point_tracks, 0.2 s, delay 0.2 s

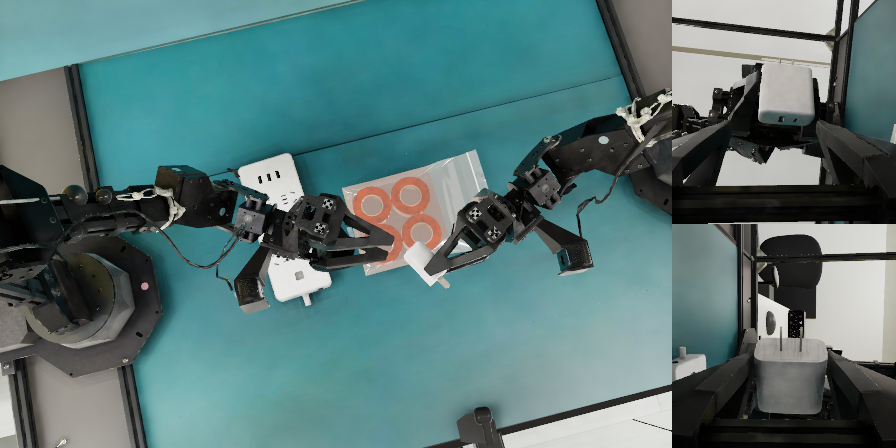R 121 56 788, -74 67 -3, -11 -16 -98, 46. L 52 32 786, 95 29 -9, 0 30 95, 61. Camera 980, -1 -20 -98
0: (508.1, 204.1, 0.791)
1: (434.2, 272.5, 0.821)
2: (436.5, 267.6, 0.756)
10: (285.3, 221.8, 0.796)
11: (377.1, 258.4, 0.825)
12: (381.6, 240.8, 0.747)

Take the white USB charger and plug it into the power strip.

0: (504.1, 203.3, 0.801)
1: (436.5, 273.5, 0.797)
2: (439.0, 271.6, 0.776)
10: (294.8, 215.3, 0.797)
11: (385.6, 251.9, 0.828)
12: (390.3, 240.9, 0.748)
